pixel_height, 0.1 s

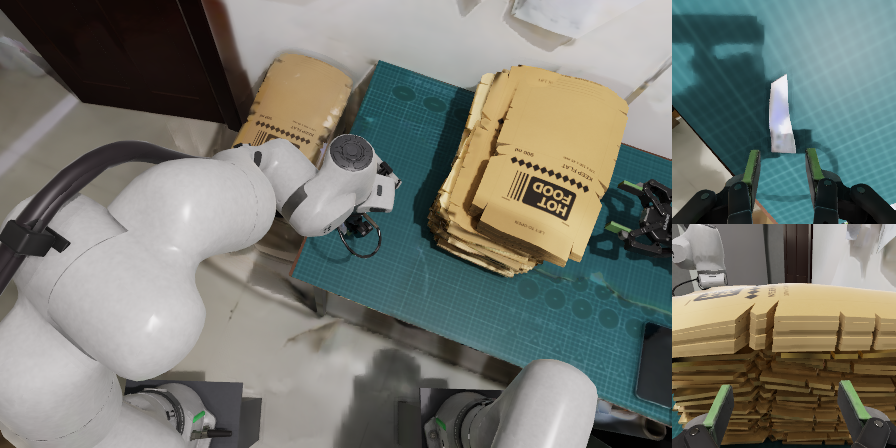R 567 912 342, -91 0 42, 42 0 91, 91. L 32 1033 341, -1 100 0, 66 0 -75, 44. Camera 1073, 1 95 31, 100 -1 0

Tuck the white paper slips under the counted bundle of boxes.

R613204160500500500500 L344222036500500500500
